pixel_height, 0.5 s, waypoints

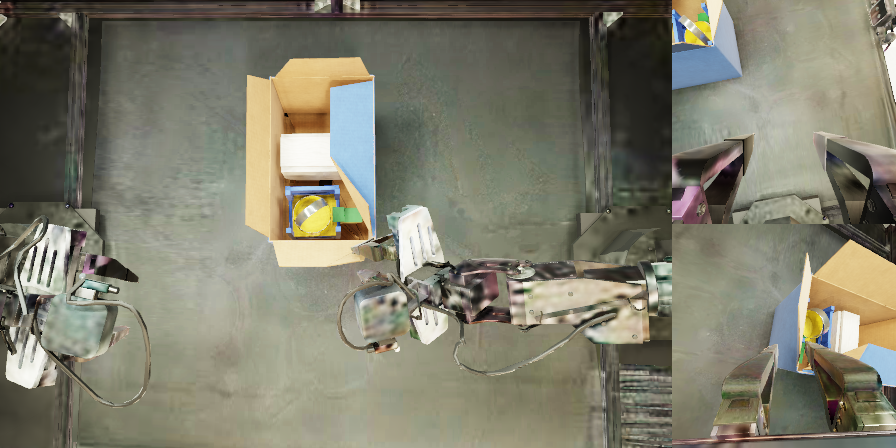R 24 651 18, -67 73 15, -21 -38 90, 26. L -245 589 -30, 47 88 -8, -18 1 -98, 50. Camera 848, -1 99 10, 100 1 0

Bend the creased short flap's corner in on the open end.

R359260203500501502475 L124304259500500500501
